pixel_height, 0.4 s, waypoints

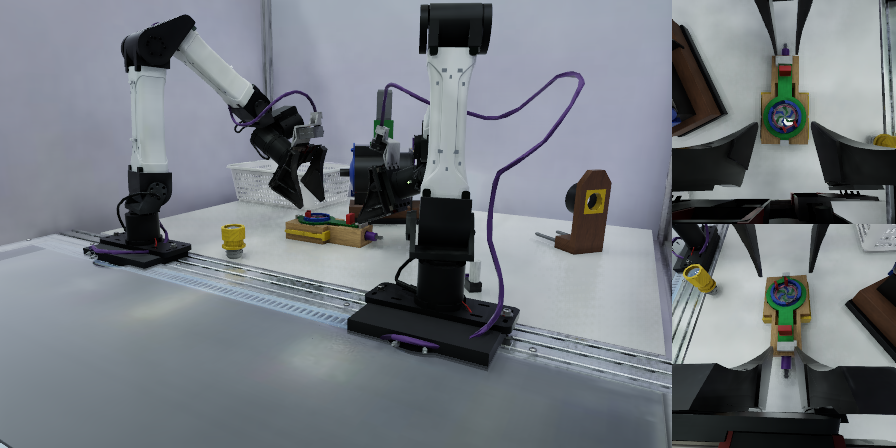R 64 217 986, -81 36 46, 51 5 86, 34. L -56 193 1059, 71 57 -41, -50 0 -87, 85. Camera 284, 0 23 97, 100 0 0

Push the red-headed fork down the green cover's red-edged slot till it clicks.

R386195119490488458515 L311197091500500500501
